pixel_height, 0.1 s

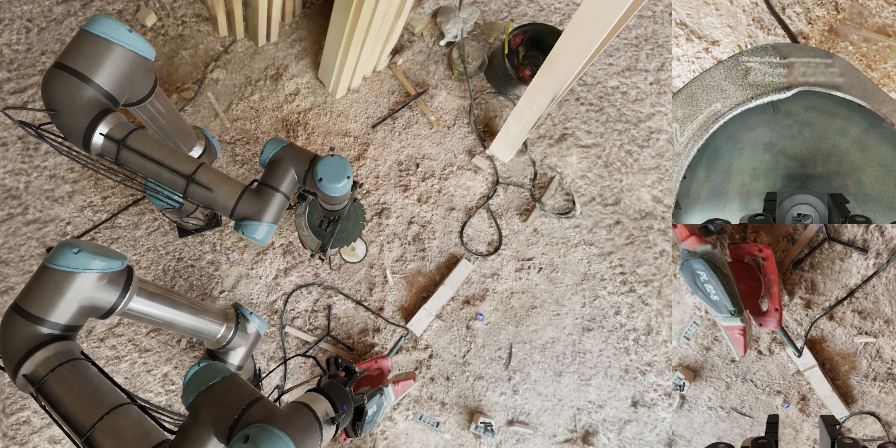R 52 734 -141, 48 87 13, -28 1 96, 30. L -6 940 253, 0 100 0, 42 1 91, 36. Camera 1172, 0 97 23, 100 0 0

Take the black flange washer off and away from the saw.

R362382438500500500499 L318178274500466500489
